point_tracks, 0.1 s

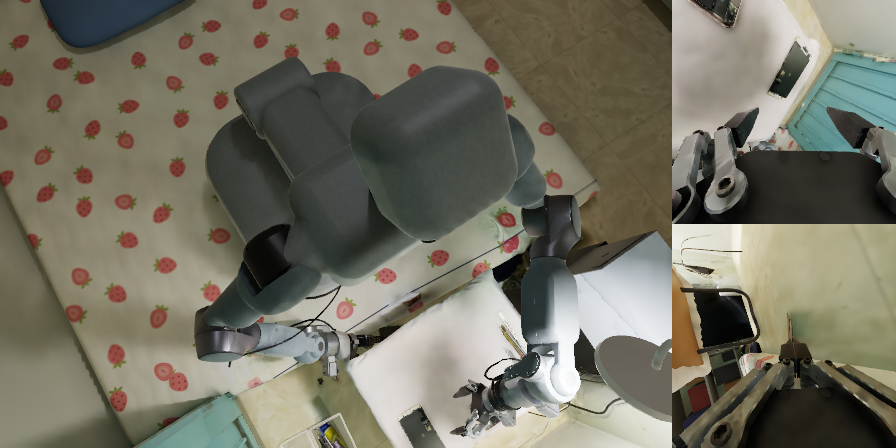R 157 377 1406, 82 6 57, -57 22 80, 2. L 290 472 1056, -47 55 69, -29 64 -71, 92. Camera 1516, 0 -22 -98
0: (354.6, 341.9, 1.338)
1: (385.9, 338.6, 1.397)
2: (381.5, 338.6, 1.415)
10: (487.9, 401.7, 0.974)
11: (451.0, 437.1, 1.016)
12: (455.1, 393.7, 1.096)

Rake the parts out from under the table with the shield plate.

0: (350.8, 343.5, 1.337)
1: (381.8, 339.4, 1.398)
2: (377.9, 339.5, 1.413)
10: (487.9, 401.8, 0.974)
11: (450.9, 437.3, 1.016)
12: (455.1, 393.6, 1.096)
